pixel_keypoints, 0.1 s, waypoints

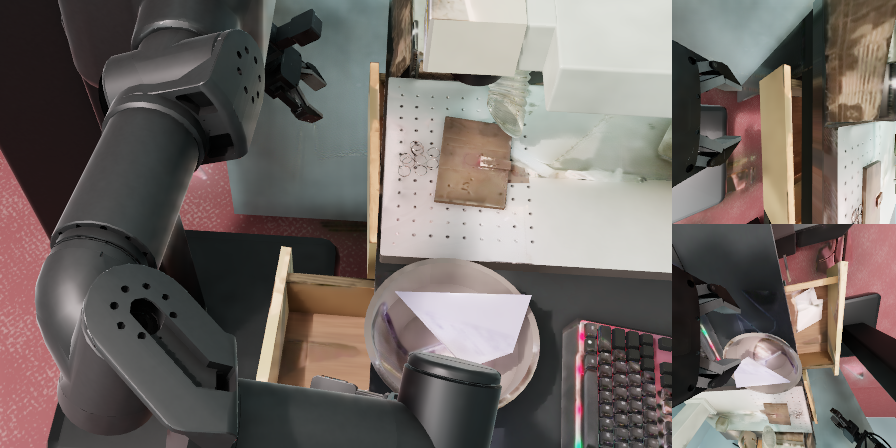R 116 217 959, 14 14 98, 21 -97 11, 70. L -34 -221 1506, 64 45 62, -7 84 -54, 69. Camera 1047, 0 -55 -84

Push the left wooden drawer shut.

R600795498593840499610719499 L435261501478348500483289502
